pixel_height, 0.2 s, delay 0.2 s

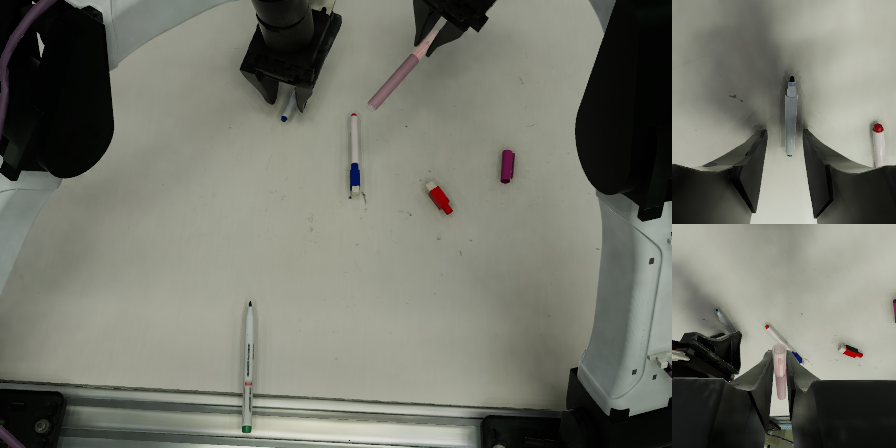R 109 578 514, -8 97 23, 77 21 -61, 13. L -56 689 521, 8 97 22, 93 0 -36, 38. Camera 704, 0 90 44, 100 -1 0

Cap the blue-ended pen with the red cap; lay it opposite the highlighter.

R432036127500500500487 L297083018510501496501
